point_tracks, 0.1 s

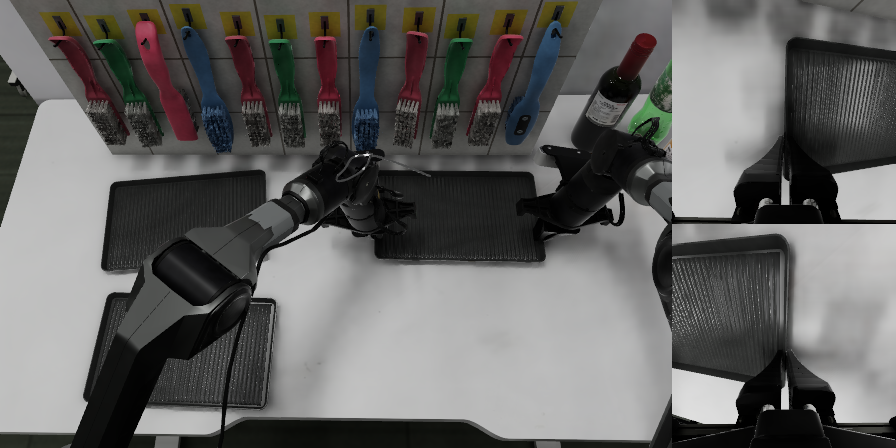R 328 12 923, -18 45 88, 98 12 14, 5. L 64 9 934, 24 34 91, 97 -9 -22, 4. Camera 853, -3 -46 -89
0: (583.5, 194.5, 0.818)
1: (534.7, 230.8, 0.922)
2: (549.1, 232.6, 0.925)
10: (361.0, 201.7, 0.825)
11: (383.1, 229.2, 0.931)
12: (368.2, 230.6, 0.937)

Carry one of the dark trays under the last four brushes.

0: (584.8, 193.6, 0.817)
1: (537.4, 228.9, 0.922)
2: (549.1, 230.3, 0.925)
10: (360.9, 202.5, 0.827)
11: (382.1, 228.9, 0.934)
12: (369.9, 230.0, 0.939)
